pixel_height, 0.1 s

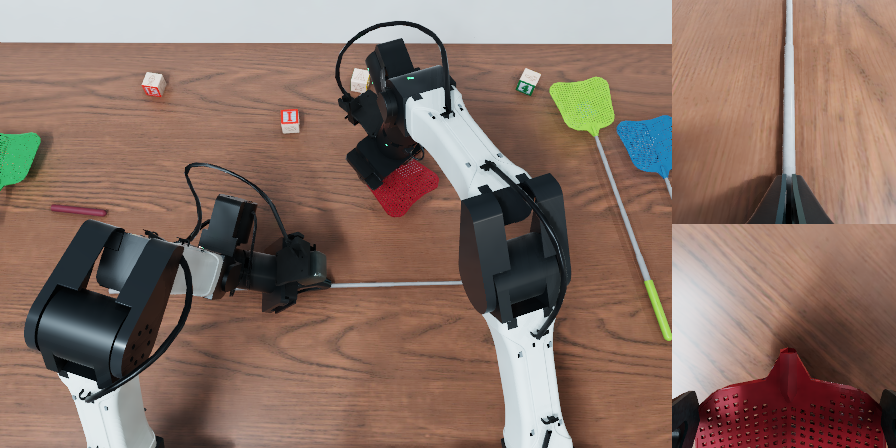R 63 831 478, -14 98 17, 76 -1 65, 86. L -36 877 287, 84 54 1, 2 -1 -100, 5. Camera 893, -2 91 41, 100 2 0

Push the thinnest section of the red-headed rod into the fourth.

R399180059499482502495 L322297026502500497496
